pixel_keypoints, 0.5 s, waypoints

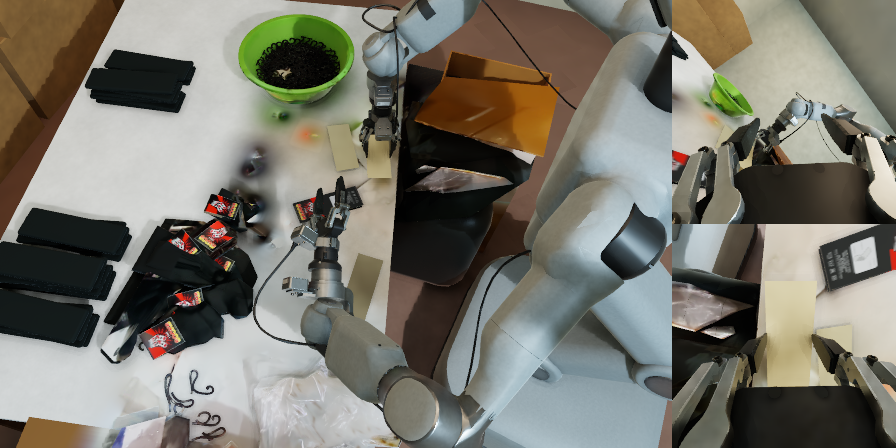R 116 -189 1433, 0 67 74, -100 3 -3, 63. L -11 -85 1120, 6 -96 28, 50 -21 -84, 82. Camera 1192, 1 -51 -86

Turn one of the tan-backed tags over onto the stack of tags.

R539317425546394391518385409 L491522500506432503484449498
